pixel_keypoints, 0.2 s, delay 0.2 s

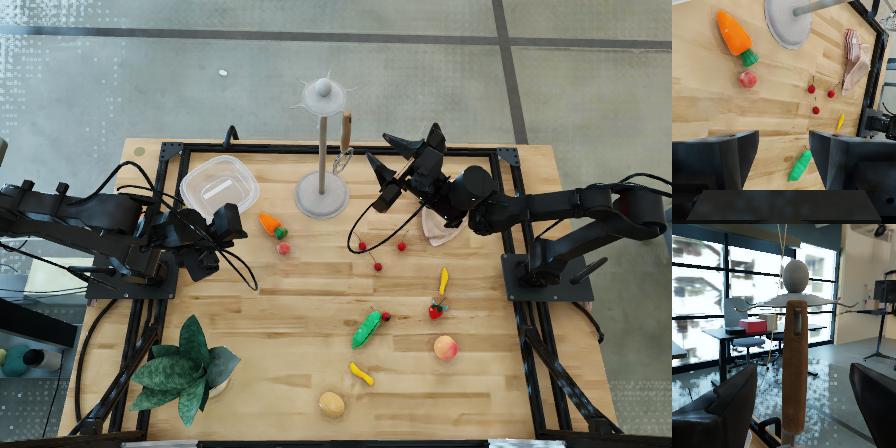R 82 -145 829, -77 -64 8, 63 -72 30, 49. L -206 31 899, 62 9 78, 73 -41 -54, 42. Camera 1052, 3 -40 -91

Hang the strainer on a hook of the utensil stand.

done
